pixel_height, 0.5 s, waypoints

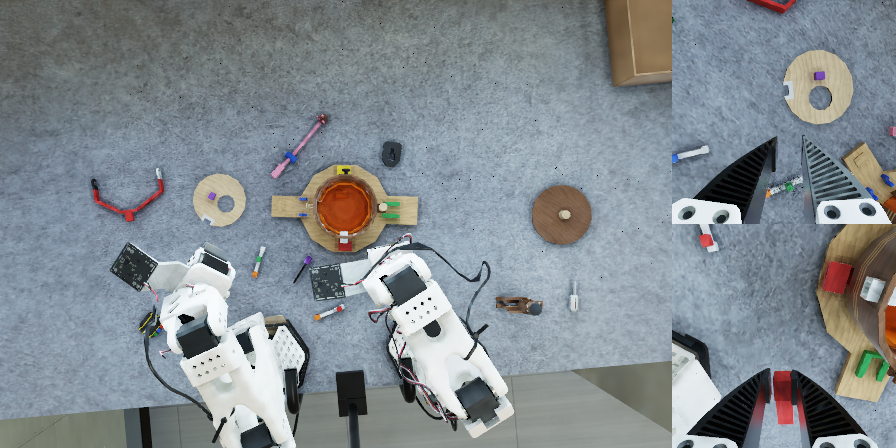R 59 623 -41, 1 100 2, -21 -1 98, 9. L -162 595 -24, -19 86 47, 60 -27 75, 11. Camera 696, -1 100 1, 100 1 0

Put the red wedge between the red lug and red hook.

R350283061500387498491 L209246101500500500499
